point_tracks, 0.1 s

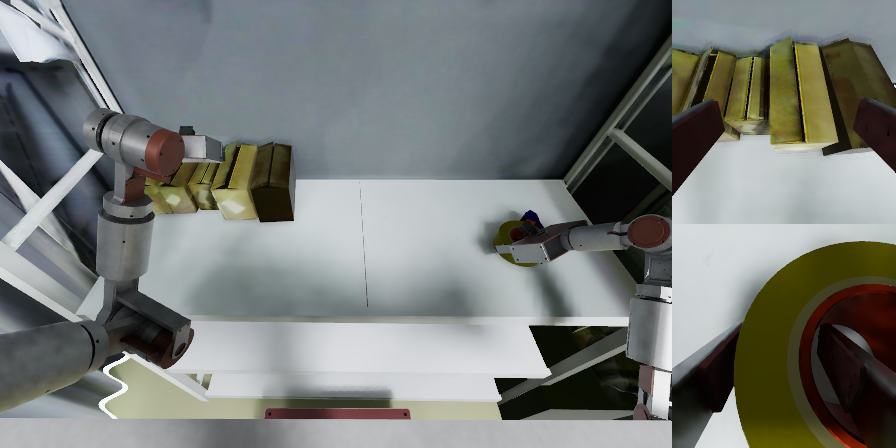R 466 58 786, -27 14 95, 89 -34 30, 45. L -323 -166 708, 0 -12 99, 100 1 0, 84. Base. Head 0 48. Camera 660, 0 -67 -75
0: (551.8, 241.7, 0.672)
1: (499.8, 249.9, 0.776)
2: (516.9, 241.3, 0.796)
10: (176.3, 149.2, 0.589)
11: (224.6, 156.2, 0.708)
12: (182.0, 155.8, 0.708)
base: (0.000, 0.000, 0.000)
head: (0.000, 0.836)

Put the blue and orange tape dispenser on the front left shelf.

0: (551.8, 241.8, 0.672)
1: (505.8, 247.0, 0.783)
2: (511.1, 244.3, 0.789)
10: (176.3, 149.1, 0.589)
11: (224.7, 156.1, 0.708)
12: (182.0, 155.7, 0.708)
